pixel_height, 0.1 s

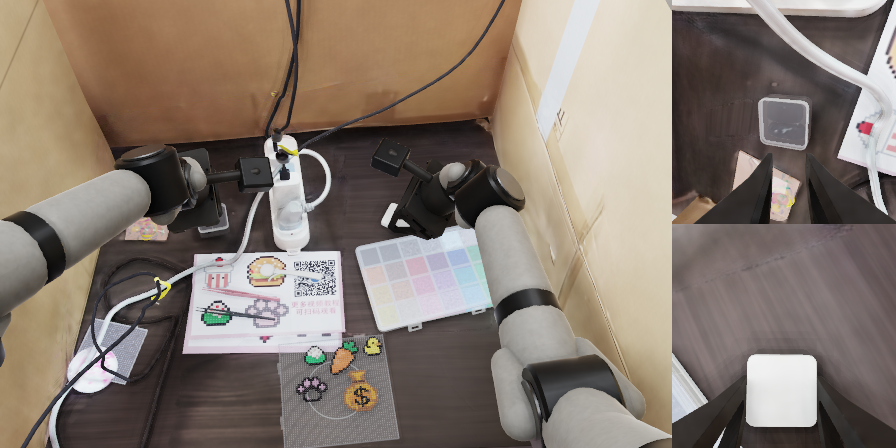R 98 814 575, -48 85 23, 43 0 90, 41. L -185 752 544, 5 94 34, 20 32 -92, 21. Camera 827, 0 82 57, 100 0 0

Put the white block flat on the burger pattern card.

R401217013500500500489 L205208075500500500501
